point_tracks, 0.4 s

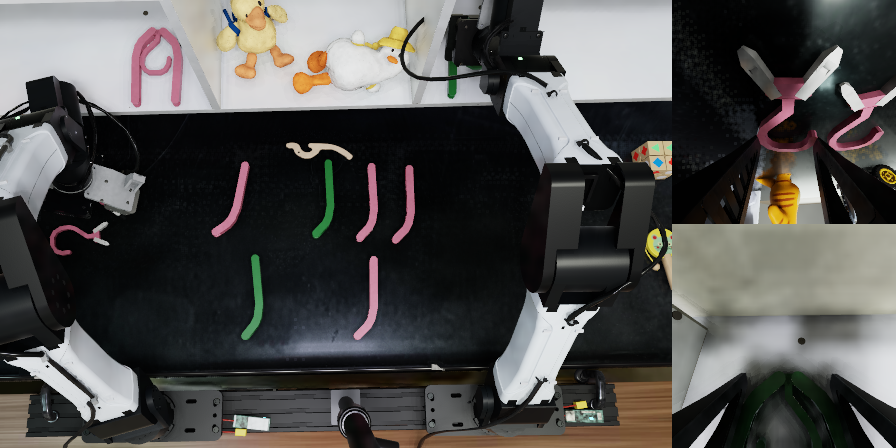R 221 -308 884, -2 -55 83, 100 -1 2, 72. L -414 -41 904, -33 28 90, -10 94 -33, 46. Camera 891, 1 -24 -97
0: (497.2, 50.1, 0.784)
1: (448.0, 27.4, 0.883)
2: (506.5, 26.9, 0.885)
10: (69.9, 170.5, 0.795)
11: (72.2, 217.6, 0.893)
12: (82.5, 179.3, 0.915)

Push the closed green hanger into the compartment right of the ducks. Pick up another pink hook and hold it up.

0: (497.2, 50.0, 0.784)
1: (448.1, 27.3, 0.883)
2: (506.3, 26.9, 0.885)
10: (99.0, 167.9, 0.764)
11: (102.5, 203.5, 0.869)
12: (101.7, 191.2, 0.874)
